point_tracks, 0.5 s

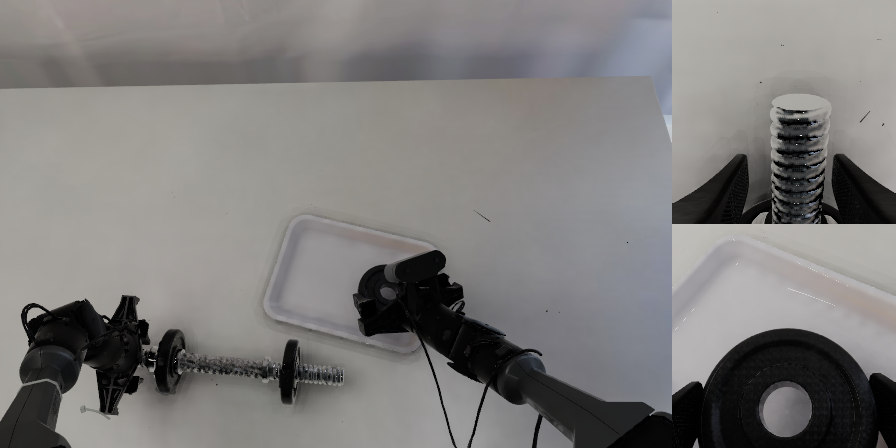R 81 103 936, -40 -24 88, 90 -28 33, 95. L -301 206 923, 4 34 94, 8 -94 33, 50. Camera 953, -2 -45 -89
0: (430.9, 320.9, 0.830)
1: (355.3, 303.2, 0.917)
2: (420.8, 279.3, 0.956)
10: (105.1, 348.6, 0.810)
11: (141.1, 337.0, 0.934)
12: (132.4, 384.0, 0.911)

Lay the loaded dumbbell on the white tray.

0: (424.2, 319.6, 0.783)
1: (360.4, 285.0, 0.875)
2: (405.0, 289.3, 0.906)
10: (106.0, 348.1, 0.810)
11: (138.7, 352.5, 0.927)
12: (136.2, 366.0, 0.920)
